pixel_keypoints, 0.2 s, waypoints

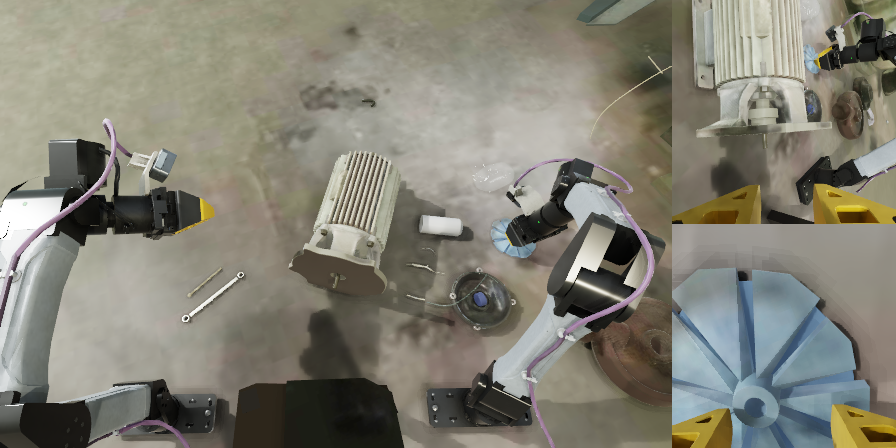R 447 26 954, -6 33 94, 93 -32 17, 39. L -216 -18 650, 81 -4 58, 57 -18 -80, 19. Camera 886, 1 -45 -89

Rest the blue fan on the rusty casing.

R708494509668527506691513508 L283478456372468442366477454
